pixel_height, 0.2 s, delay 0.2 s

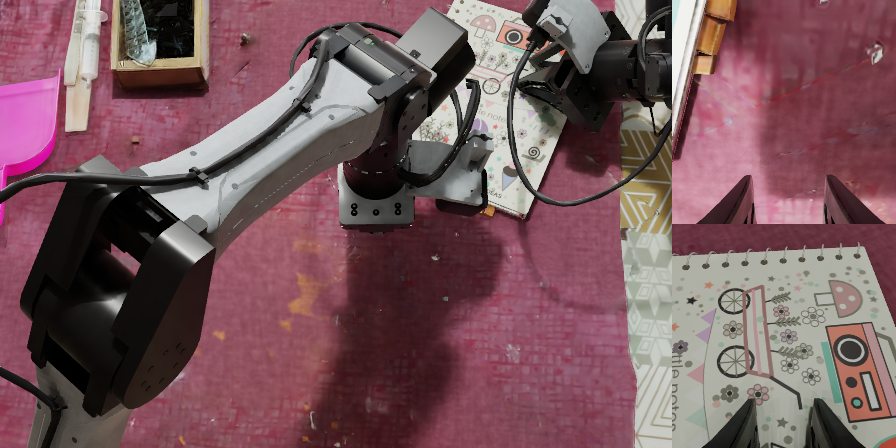R 154 815 482, -63 67 40, 51 -3 86, 29. L -10 806 333, 0 100 0, -1 0 -100, 34. Camera 840, -6 93 37, 100 6 0

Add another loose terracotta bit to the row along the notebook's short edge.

R531100000493499497501 L344210047500458496501
